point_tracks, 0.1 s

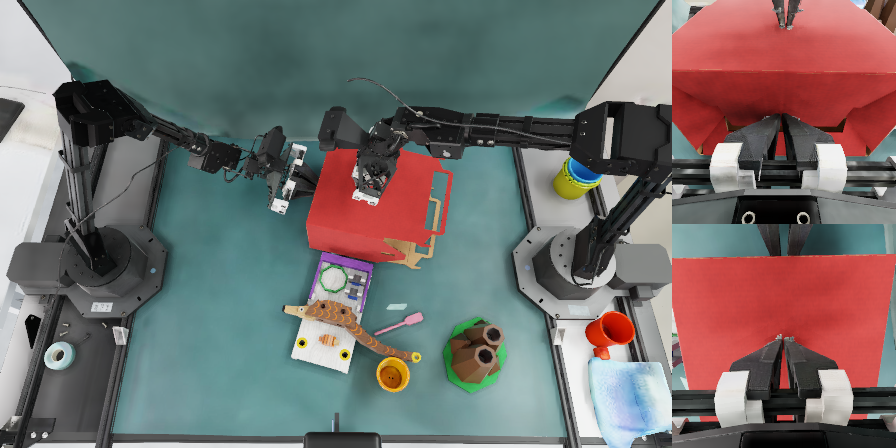R 52 -85 885, -27 34 90, 24 -89 40, 0. L -29 -73 964, 94 32 14, -24 88 -41, 0. Camera 906, -1 -42 -91
0: (384.3, 152.3, 0.776)
1: (361.1, 185.6, 0.881)
2: (363.2, 177.1, 0.888)
10: (269.3, 171.5, 0.948)
11: (321.3, 194.0, 0.960)
12: (323.6, 186.2, 0.969)

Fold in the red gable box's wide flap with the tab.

0: (383.7, 155.2, 0.784)
1: (362.6, 188.5, 0.889)
2: (364.7, 180.0, 0.897)
10: (275.1, 173.4, 0.944)
11: (327.1, 196.6, 0.955)
12: (329.5, 188.7, 0.963)
